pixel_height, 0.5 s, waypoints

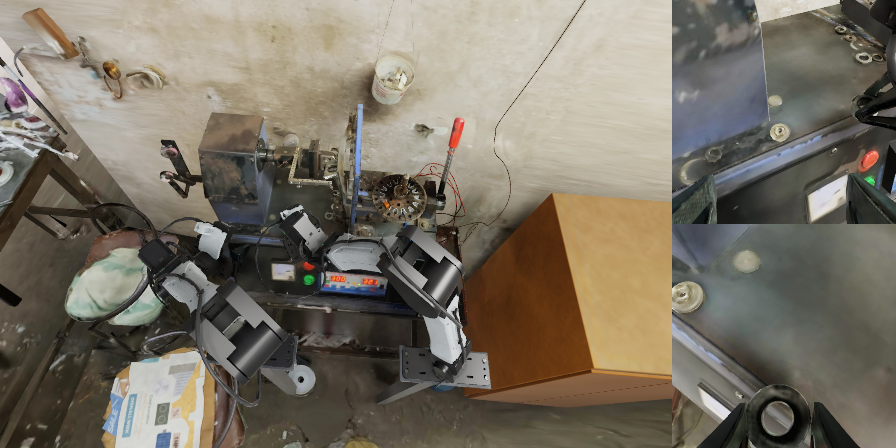R -87 906 453, -34 75 57, 85 -1 53, 32. L -234 827 399, 44 47 76, 87 -1 -49, 65. Camera 1266, 2 88 48, 100 -2 0

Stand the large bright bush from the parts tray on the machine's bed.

R294233375504499503495 L234243439500500500499
